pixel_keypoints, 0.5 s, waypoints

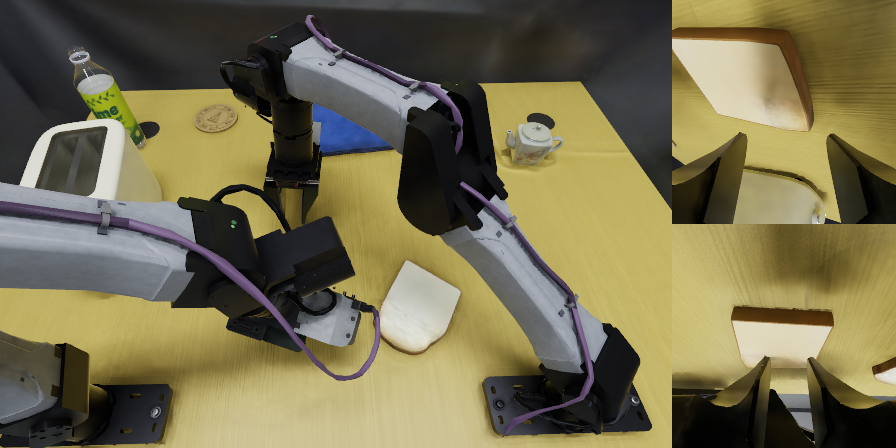R -71 -17 607, -5 68 73, 100 7 0, 30. L -102 99 539, 8 26 96, -29 93 -23, 64. Camera 557, 0 -58 -82

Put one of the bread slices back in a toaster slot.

R456404525447487526478489522 L402587503422644502440556502
